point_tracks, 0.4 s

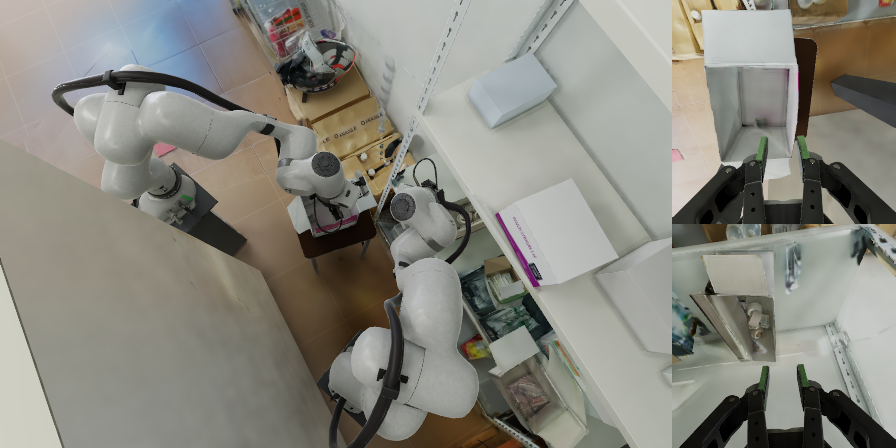R 344 -79 1200, 53 -11 84, -41 -90 15, 38. L -10 -52 1243, 4 27 96, 37 89 -27, 39. Camera 2141, -1 -23 -97
0: (431.3, 201.6, 1.099)
1: (447.2, 207.6, 1.196)
2: (439.0, 191.5, 1.204)
10: (330.9, 195.8, 1.128)
11: (336.2, 216.1, 1.235)
12: (329.7, 200.5, 1.251)

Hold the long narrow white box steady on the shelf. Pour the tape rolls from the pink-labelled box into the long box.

0: (430.2, 204.1, 1.101)
1: (446.7, 211.0, 1.196)
2: (438.6, 194.9, 1.206)
10: (327.0, 195.1, 1.127)
11: (331.9, 215.5, 1.235)
12: (325.8, 199.9, 1.250)
